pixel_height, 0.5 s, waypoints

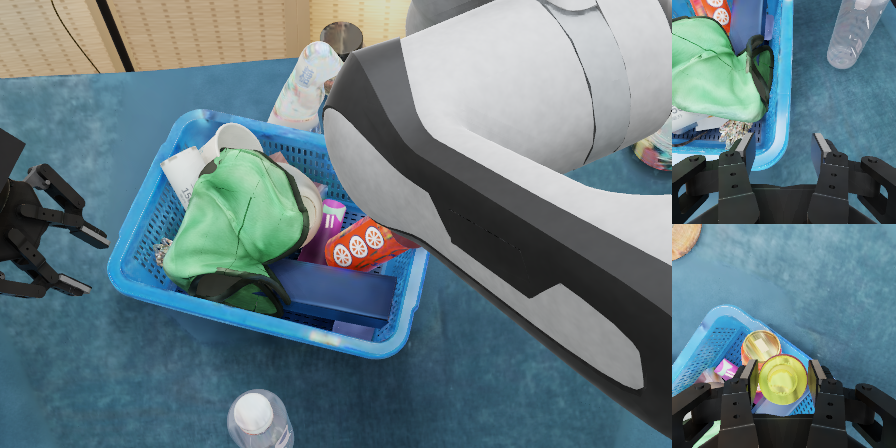R 108 513 316, 9 99 5, 37 1 -93, 39. L -263 609 268, 57 82 -11, -22 2 -97, 44. Camera 784, 0 89 46, 100 0 0

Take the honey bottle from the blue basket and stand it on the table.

R465251273498533487462 L088261167497503499501
